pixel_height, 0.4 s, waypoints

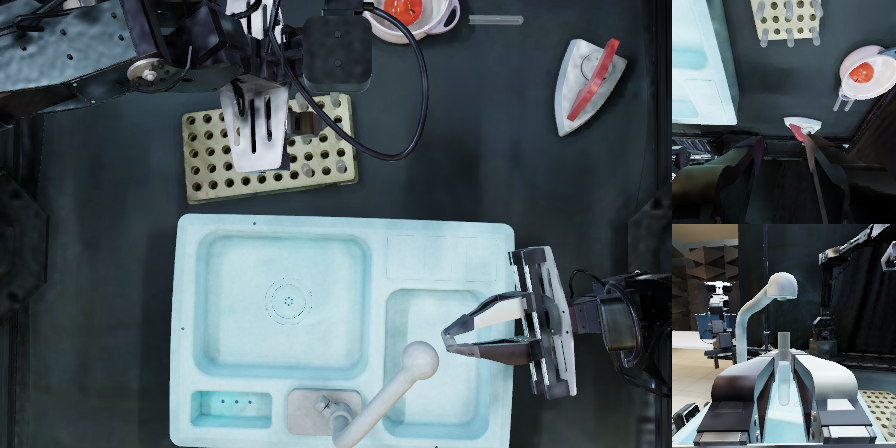R 120 655 -88, -96 -24 -16, -17 -1 99, 9. L -17 606 139, 51 86 1, -4 1 100, 31. Camera 875, 0 100 4, 100 0 0

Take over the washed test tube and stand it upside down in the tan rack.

R424350228500498498491 L319099273500500499501
